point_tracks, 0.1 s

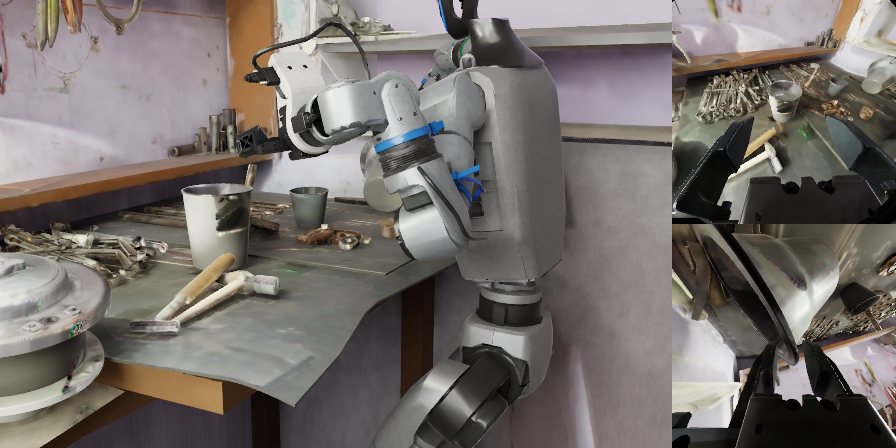R 116 -171 1446, -62 77 14, -34 -11 -93, 27. L -76 -97 860, -52 11 85, 82 -19 53, 82. Camera 272, -1 -98 -21
0: (430.1, 93.5, 1.429)
1: (395.6, 142.8, 1.468)
2: (389.5, 137.7, 1.424)
10: (323.4, 121.4, 0.759)
11: (308.5, 138.8, 0.888)
12: (235.5, 149.3, 0.833)

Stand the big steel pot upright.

0: (430.1, 92.6, 1.429)
1: (395.1, 141.6, 1.468)
2: (389.1, 136.6, 1.424)
10: (323.4, 121.3, 0.759)
11: (308.6, 138.8, 0.888)
12: (235.5, 149.2, 0.833)
